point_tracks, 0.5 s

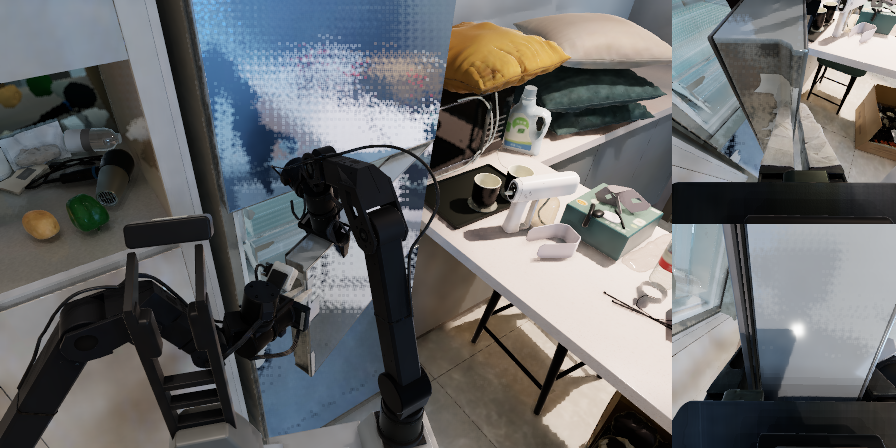R -14 50 1055, 11 61 79, 84 36 -40, 71. L -63 138 955, 46 -32 83, 88 31 -37, 9. Camera 709, 0 -77 -63
0: (322.2, 212.8, 0.961)
1: (312.6, 239.0, 1.073)
2: (347.0, 254.7, 1.037)
10: (269.9, 322.4, 0.856)
11: (310.7, 295.5, 0.950)
12: (298.2, 290.2, 0.960)

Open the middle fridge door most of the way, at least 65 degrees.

0: (347.9, 221.2, 0.936)
1: (328.9, 246.1, 1.049)
2: (373.3, 262.6, 1.016)
10: (301.6, 343.7, 0.820)
11: (345.8, 313.8, 0.912)
12: (311.6, 302.5, 0.933)
